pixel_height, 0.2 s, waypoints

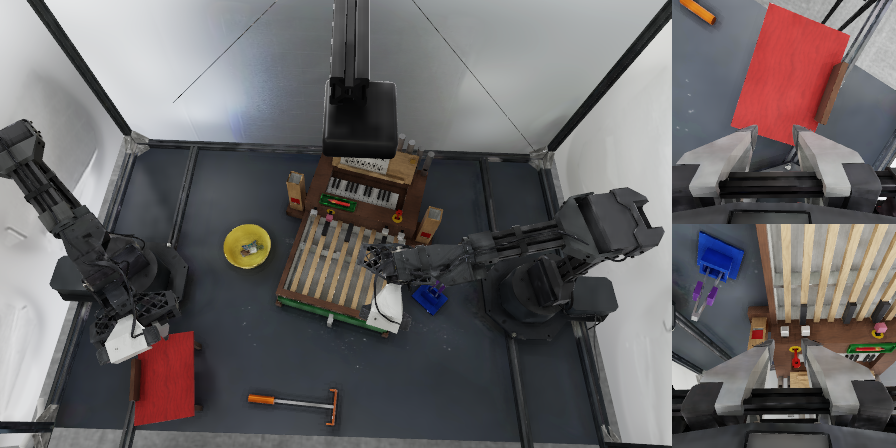R 140 792 293, 10 94 34, -96 0 28, 27. L -345 831 142, 12 93 -36, -89 -6 -46, 35. Camera 998, 2 90 43, 100 -2 0

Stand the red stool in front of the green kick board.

R396262206500500500501 L128359168495532493499
